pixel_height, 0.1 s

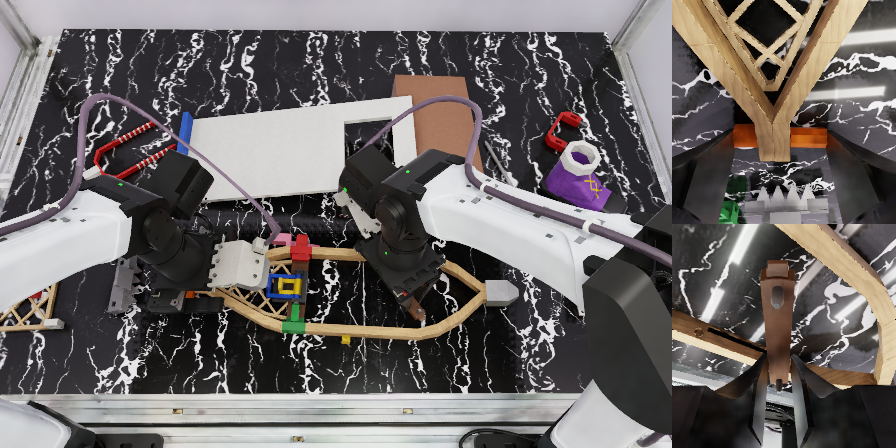R 112 678 225, 1 100 -2, 82 0 57, 17. L -205 703 251, 23 97 -2, -8 0 -100, 71. Camera 724, 1 89 45, 100 -1 0

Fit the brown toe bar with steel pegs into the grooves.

R407297047500500501484 L192284021500500500484
